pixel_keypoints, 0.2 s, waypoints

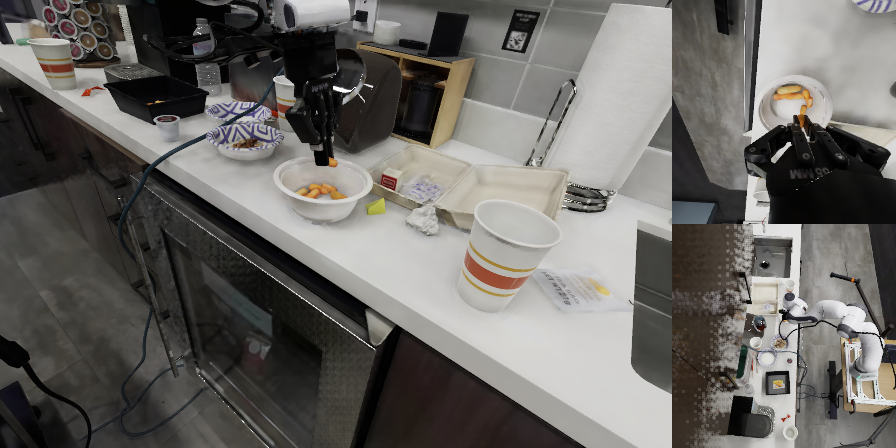R -19 -106 523, 12 86 49, 43 -49 76, 14. Camera 304, 10 -81 -58

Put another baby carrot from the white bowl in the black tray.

R472267486483397496489391477
